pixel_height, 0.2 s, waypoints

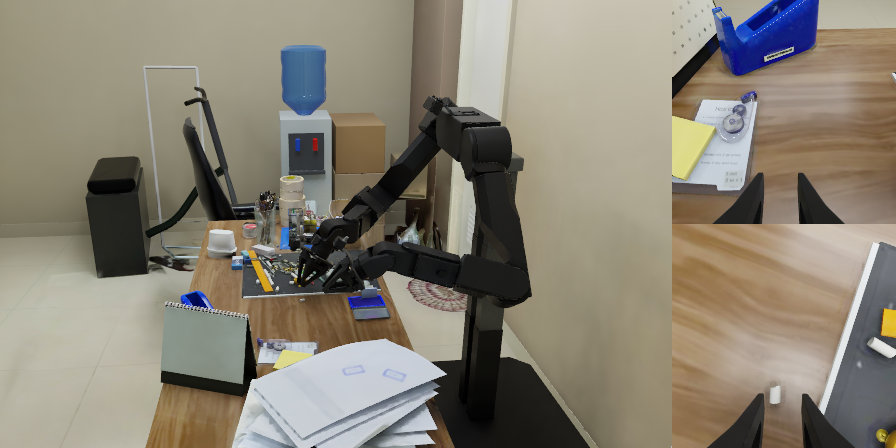R -98 761 1596, -51 82 -25, -47 -2 88, 22. L -23 689 1410, -86 50 -5, -6 -1 100, 20. Camera 824, 0 34 94, 100 0 0

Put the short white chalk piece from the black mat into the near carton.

R303285053500502498501 L327287135500500500501
